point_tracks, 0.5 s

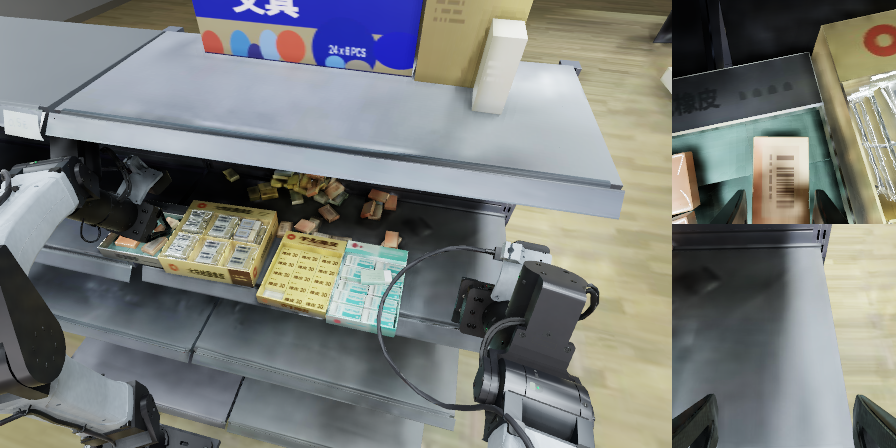R 234 100 546, 23 -24 94, 96 19 -19, 70. L -345 5 714, 22 22 95, 92 29 -28, 32. Camera 557, 0 -69 -72
0: (511.4, 333.3, 0.433)
1: (462.6, 284.7, 0.555)
2: (525.7, 298.5, 0.538)
10: (108.4, 210.7, 0.600)
11: (169.0, 230.5, 0.707)
12: (147.8, 222.7, 0.721)

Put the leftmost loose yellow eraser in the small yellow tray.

0: (511.4, 333.3, 0.433)
1: (462.4, 284.7, 0.555)
2: (525.8, 298.5, 0.538)
10: (96.2, 208.8, 0.574)
11: (166.2, 212.4, 0.682)
12: (144.0, 204.6, 0.696)
